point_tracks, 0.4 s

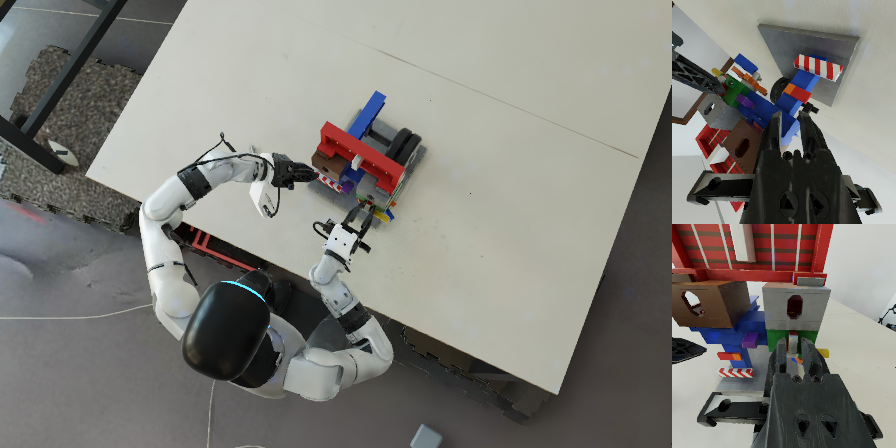R 65 -33 1282, 54 -82 20, 84 52 -12, 20. L -53 -111 1329, 83 1 56, -48 -50 72, 22. Camera 1398, 0 -23 -97
0: (336.5, 255.8, 1.258)
1: (359.0, 203.2, 1.284)
2: (375.2, 213.1, 1.280)
10: (262.0, 169.5, 1.261)
11: (307.2, 168.8, 1.344)
12: (316.0, 177.2, 1.313)

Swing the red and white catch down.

0: (336.5, 255.5, 1.257)
1: (359.9, 203.2, 1.282)
2: (374.3, 212.0, 1.278)
10: (262.0, 169.4, 1.261)
11: (307.2, 168.7, 1.344)
12: (316.0, 177.2, 1.313)
